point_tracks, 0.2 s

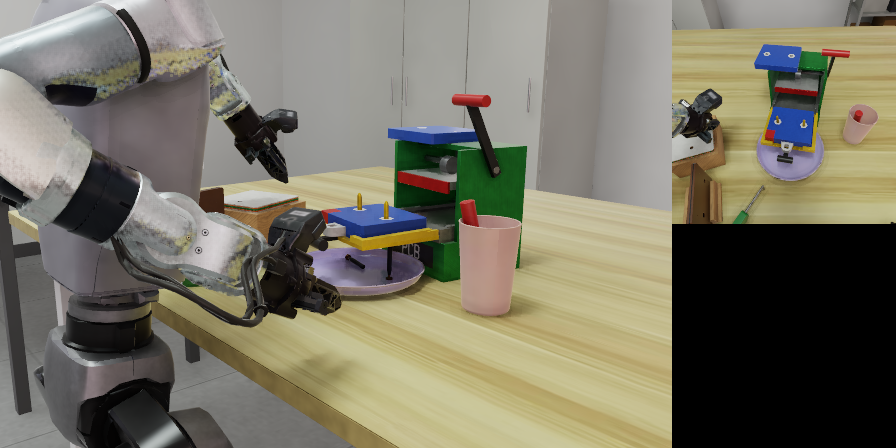R -12 77 668, 50 33 80, -81 -13 57, 21. L -86 -82 1081, 52 71 48, -10 -51 85, 19. Camera 291, 0 -97 -22
0: (251.8, 267.7, 0.572)
1: (340.1, 304.2, 0.656)
2: (307.8, 296.4, 0.679)
10: (240.3, 116.6, 1.022)
11: (282.9, 168.8, 1.097)
12: (283.7, 179.6, 1.064)

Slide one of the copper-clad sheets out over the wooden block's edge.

0: (251.9, 267.9, 0.572)
1: (339.9, 304.2, 0.656)
2: (308.3, 296.6, 0.679)
10: (235.7, 118.7, 1.037)
11: (277.4, 171.0, 1.111)
12: (281.9, 179.1, 1.075)
